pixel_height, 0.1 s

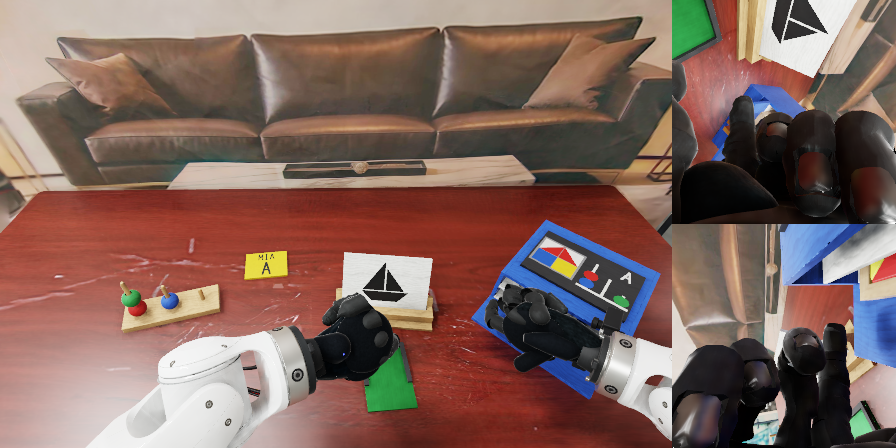R 302 516 349, 26 63 73, 82 25 -51, 58, tips -68 -119 166, -40 -187 169, -30 -151 102, -14 -149 95, -3 -130 70. L 45 495 272, 23 92 31, 79 -37 49, 40, tips -33 130 203, -15 171 193, -1 133 118, 2 131 100, 14 126 83. Camera 616, 0 68 73, 100 0 0

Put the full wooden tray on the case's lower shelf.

R523305101500500500502t500500500i501501500r500500500 L367347122500500500499t500499500i500500500m500500500l500500500
